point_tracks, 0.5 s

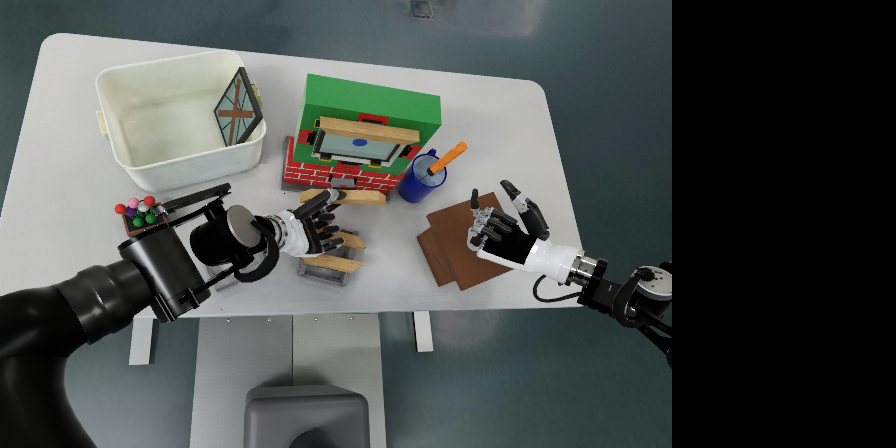R 243 -56 634, -21 -98 7, -53 17 83, 46, tips -66 115 177, -73 180 192, -67 123 143, -86 121 132, -107 126 124. L 10 -45 686, 69 -65 33, -13 33 93, 18, tips 31 116 190, 33 172 200, 40 128 150, 61 130 141, 82 136 135. Camera 748, 20 -31 -93
0: (508.9, 263.5, 0.625)
1: (509.2, 183.2, 0.606)
2: (473.6, 193.5, 0.661)
3: (-0.066, 0.115, 0.177)
4: (-0.073, 0.180, 0.192)
5: (-0.067, 0.123, 0.143)
6: (-0.086, 0.121, 0.132)
7: (-0.107, 0.126, 0.124)
10: (290.8, 244.5, 0.647)
11: (340.2, 201.9, 0.704)
12: (343.5, 193.0, 0.668)
13: (0.031, 0.116, 0.190)
14: (0.033, 0.172, 0.200)
15: (0.040, 0.128, 0.150)
16: (0.061, 0.130, 0.141)
17: (0.082, 0.136, 0.135)

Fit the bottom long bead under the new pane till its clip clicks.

0: (508.9, 263.5, 0.625)
1: (510.8, 182.7, 0.604)
2: (472.4, 193.9, 0.664)
3: (-0.066, 0.116, 0.177)
4: (-0.073, 0.179, 0.192)
10: (292.5, 234.8, 0.643)
11: (345.8, 194.1, 0.692)
12: (348.4, 190.0, 0.673)
